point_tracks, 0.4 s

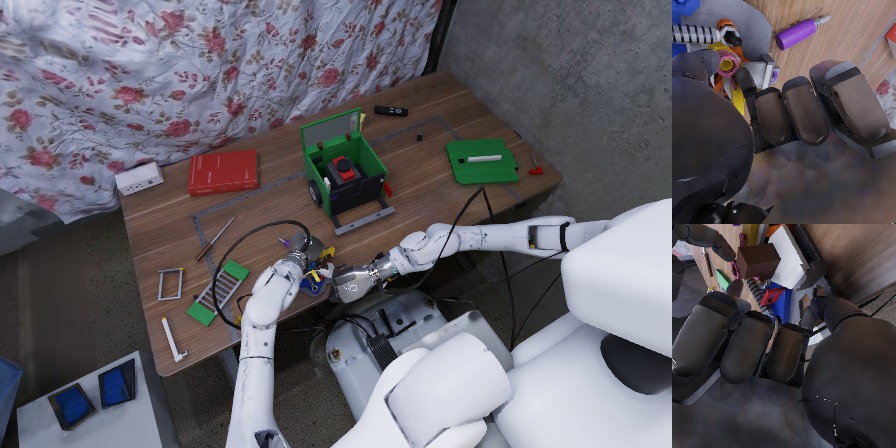R 0 191 997, -48 -3 88, 85 -26 45, 0, tips -53 -158 224, -56 -164 223, -25 -142 141, -5 -144 132, 11 -151 128. L -77 122 987, -22 47 86, 2 -87 48, 17, tips -67 150 214, -69 180 218, -35 149 126, -22 154 116, -3 163 109. Camera 963, 0 -51 -86
0: (357.0, 296.2, 0.892)
1: (333.0, 288.4, 0.993)
2: (338.7, 286.2, 1.002)
3: (-0.053, -0.158, 0.224)
4: (-0.056, -0.164, 0.223)
5: (-0.025, -0.142, 0.141)
6: (-0.005, -0.144, 0.132)
7: (0.011, -0.151, 0.128)
10: (317.3, 248.7, 0.885)
11: (310.7, 259.2, 0.996)
12: (309.9, 270.8, 0.978)
13: (-0.067, 0.150, 0.214)
14: (-0.069, 0.180, 0.218)
15: (-0.035, 0.149, 0.126)
16: (-0.022, 0.154, 0.116)
17: (-0.003, 0.163, 0.109)

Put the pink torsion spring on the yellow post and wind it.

0: (357.2, 296.4, 0.893)
1: (333.4, 288.6, 0.994)
2: (339.1, 286.4, 1.003)
3: (-0.053, -0.158, 0.225)
10: (317.9, 246.5, 0.886)
11: (310.1, 262.1, 0.990)
12: (311.7, 268.2, 0.980)
